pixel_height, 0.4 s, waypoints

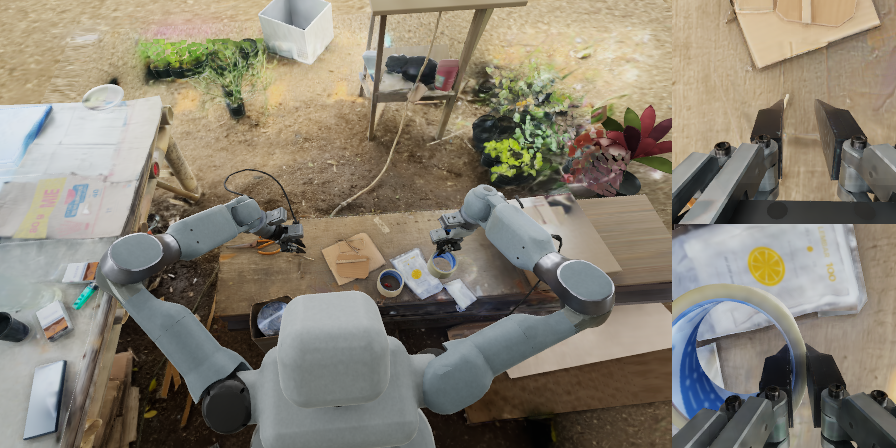R 336 1151 554, -20 98 -5, -24 0 97, 10. L -130 1140 567, 50 87 4, 9 0 -100, 20. Camera 1252, -1 86 51, 100 2 0

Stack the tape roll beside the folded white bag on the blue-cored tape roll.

R404261101500498500490 L304249111500500500501
